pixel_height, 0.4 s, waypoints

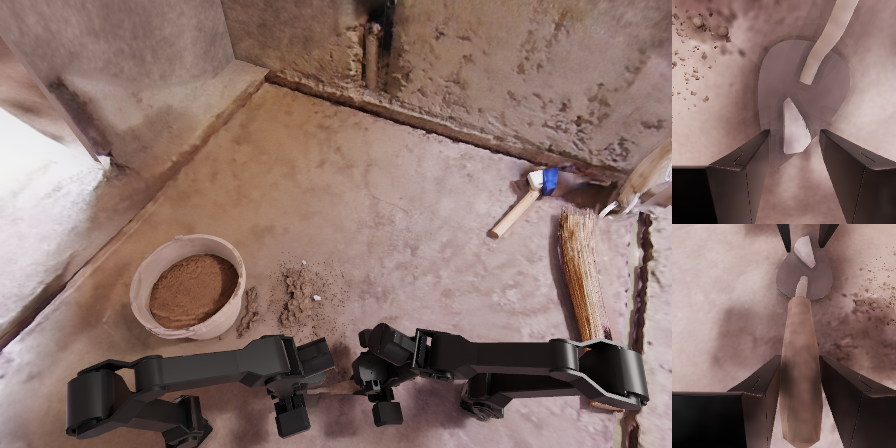R 26 893 190, -65 75 -12, -14 3 99, 23. L -121 907 182, 1 100 0, 30 -1 -95, 35. Camera 943, -2 83 56, 100 2 0

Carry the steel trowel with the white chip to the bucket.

R357386051500500500477 L287391048501499498498
